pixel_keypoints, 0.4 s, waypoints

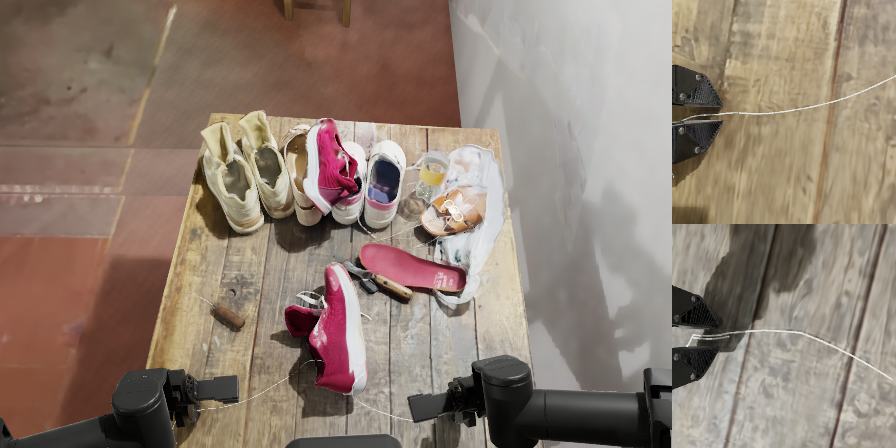R 252 393 1132, -1 47 88, -20 -87 45, 17. L -304 397 1124, 0 47 88, 10 88 -47, 14. Camera 1195, 1 -47 -88

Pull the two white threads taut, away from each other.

R629757500619783501614761499 L344761500359789500359764500
